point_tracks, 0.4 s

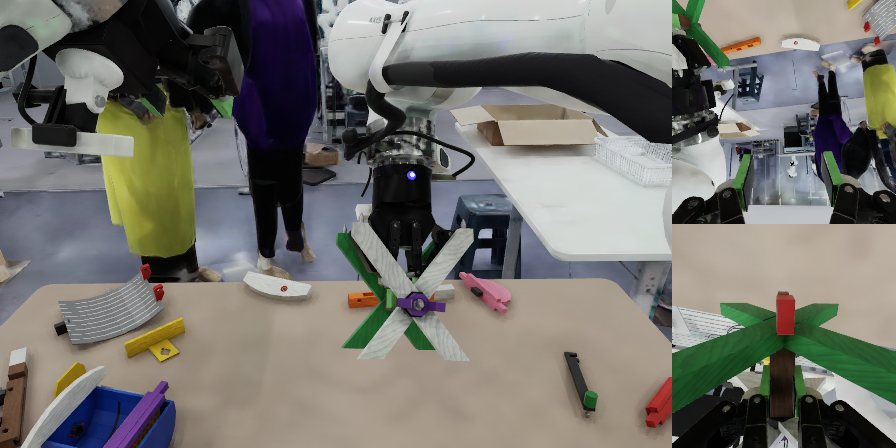R 81 92 613, -2 99 -12, 99 4 16, 21. L -138 -115 479, 15 28 95, -98 -5 17, 62. Camera 567, -2 -90 -44
0: (402.0, 202.2, 0.628)
1: (385.9, 298.3, 0.610)
2: (417.8, 298.8, 0.616)
10: (123.6, 21.1, 0.365)
11: (153.2, 104.0, 0.486)
12: (233.0, 105.0, 0.472)

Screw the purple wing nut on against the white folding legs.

0: (383.0, 214.5, 0.628)
1: (381.1, 311.2, 0.618)
2: (395.0, 309.7, 0.626)
10: (128.5, 25.1, 0.367)
11: (156.4, 106.7, 0.488)
12: (235.5, 107.9, 0.474)
